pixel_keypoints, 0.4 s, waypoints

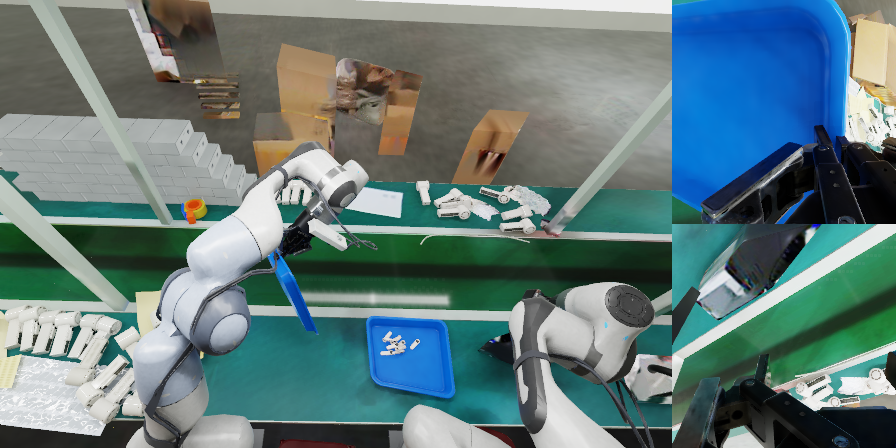R 567 233 820, 24 29 93, -81 -46 36, 88. L -167 96 889, -68 71 18, -61 -40 -69, 7. Camera 1149, 3 -66 -75

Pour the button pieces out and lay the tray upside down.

R730627500731647500689613500 L458494518425524530429528522
